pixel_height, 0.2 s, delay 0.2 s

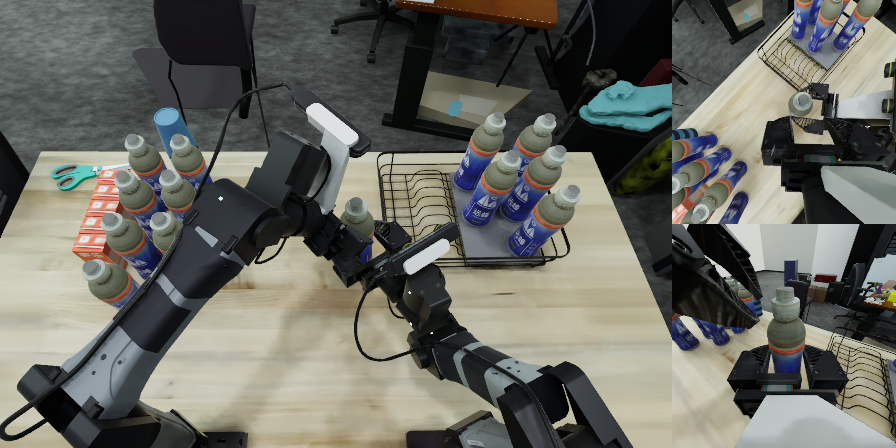R 45 670 370, -54 12 83, 84 0 55, 63. L 20 564 337, 49 76 41, 65 -1 -76, 69. Camera 848, 1 86 50, 100 -1 0

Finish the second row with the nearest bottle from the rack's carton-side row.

R355233178500500500459 L349215272500496497499
